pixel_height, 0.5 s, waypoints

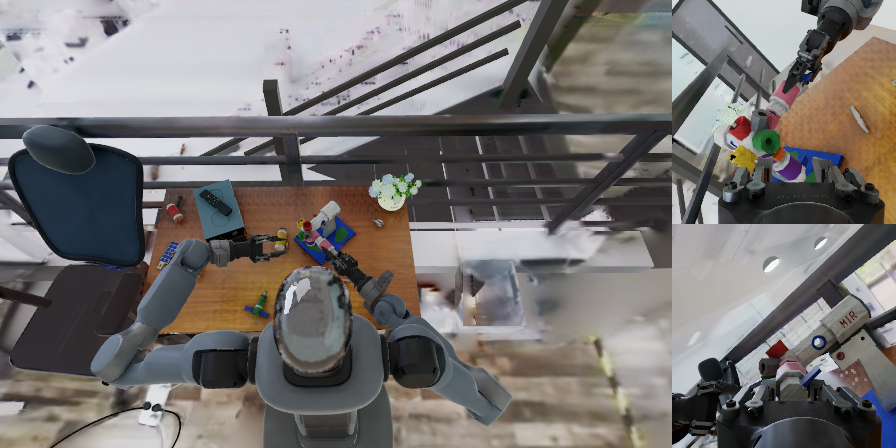R -33 1207 567, -69 0 72, 56 63 54, 34. L -179 1217 578, 90 36 27, -5 67 -74, 44. Camera 1370, 0 88 48, 100 0 0

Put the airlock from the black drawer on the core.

R326247164451500551466 L284246153500500500501
